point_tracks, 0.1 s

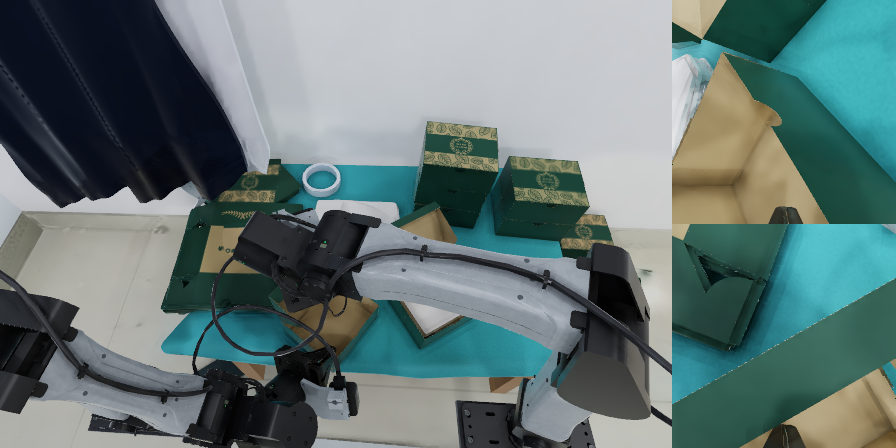R -36 88 623, -11 16 98, 93 -32 16, 0. L -13 216 659, 58 -33 74, 15 94 30, 0. Camera 738, -4 -55 -84
0: (317.8, 277.2, 0.506)
1: (307.3, 281.8, 0.622)
2: (319.1, 277.4, 0.625)
10: (279.1, 399.7, 0.570)
11: (329.4, 357.5, 0.662)
12: (327.5, 347.4, 0.656)

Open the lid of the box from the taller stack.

0: (293.3, 253.8, 0.518)
1: (288.0, 267.9, 0.632)
2: (299.7, 263.6, 0.635)
10: (277.6, 400.2, 0.573)
11: (327.6, 359.4, 0.666)
12: (326.1, 349.3, 0.660)
